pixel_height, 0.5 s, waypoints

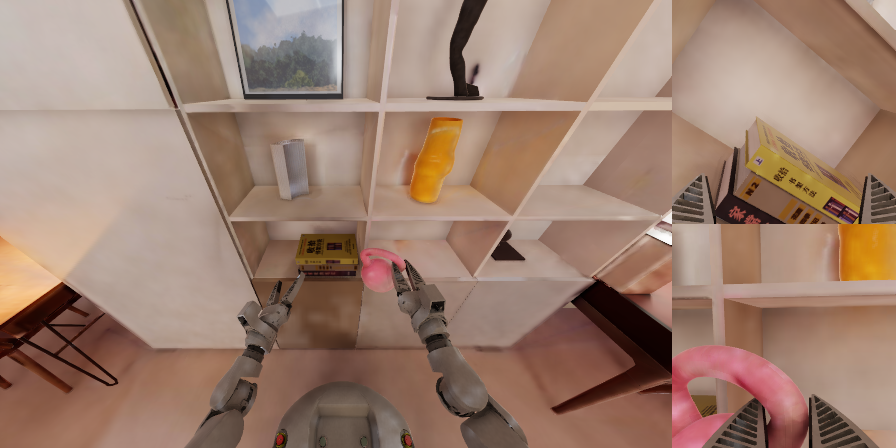R 219 496 444, -9 0 100, 100 0 9, 35. L -175 585 451, 21 -1 98, 79 -59 -18, 119. Base. Camera 717, 0 59 81, 100 0 0

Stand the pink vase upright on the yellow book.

R393265226500500500465 L287281130503503510501 B500500500
